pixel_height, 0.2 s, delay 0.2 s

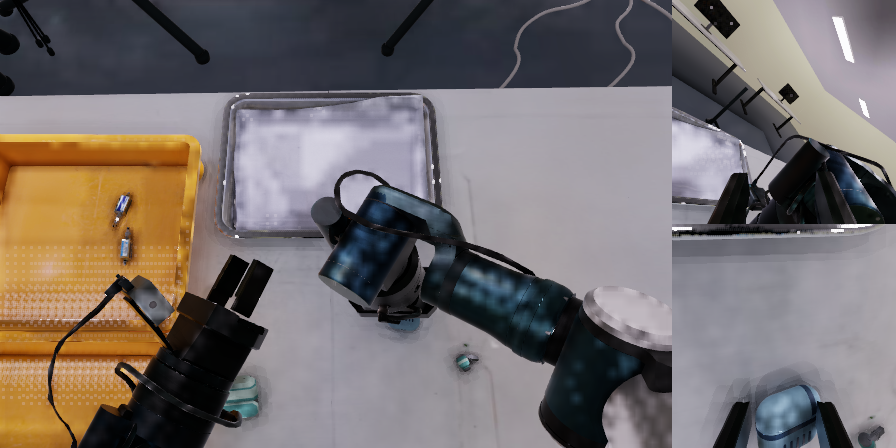R 91 833 224, 21 98 -2, 97 -21 -7, 46. L -96 607 200, 43 -13 89, 56 -74 -37, 47. Camera 860, 0 92 39, 100 0 0

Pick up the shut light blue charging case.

R401305025500500500499 L246271252500500500501
